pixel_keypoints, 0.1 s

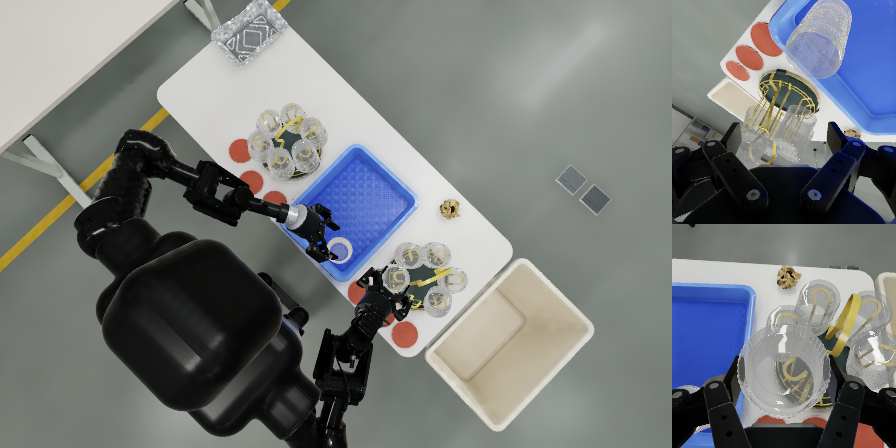R 152 138 1116, 48 -44 76, 75 66 -9, 69. L 2 53 1178, 61 44 66, 7 -86 51, 87. Camera 1388, 0 -13 -99

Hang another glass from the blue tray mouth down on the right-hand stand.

R540621500548566499571595501 L470507514500504515495561520
